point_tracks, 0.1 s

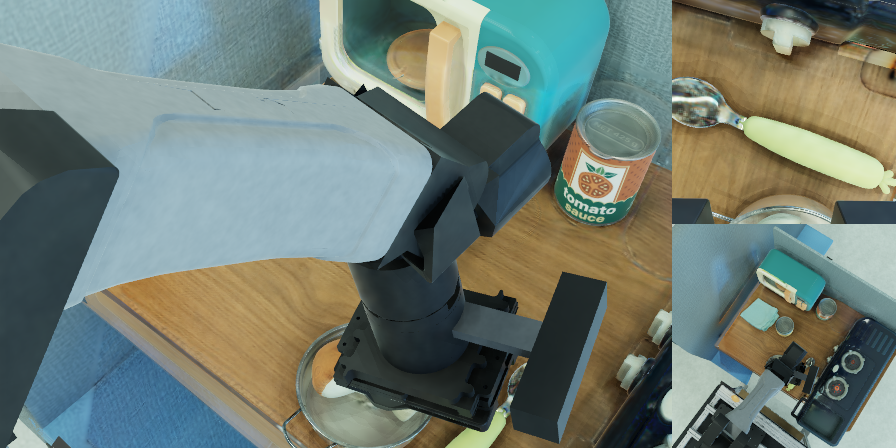R 35 113 615, 23 63 74, -43 75 -50, 17. Camera 578, 0 -62 -79
0: (348.5, 286.3, 0.526)
1: (397.0, 362.4, 0.624)
2: (375.5, 407.3, 0.606)

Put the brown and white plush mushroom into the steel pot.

0: (348.0, 286.0, 0.526)
1: (401.0, 353.1, 0.628)
2: (370.4, 416.9, 0.602)
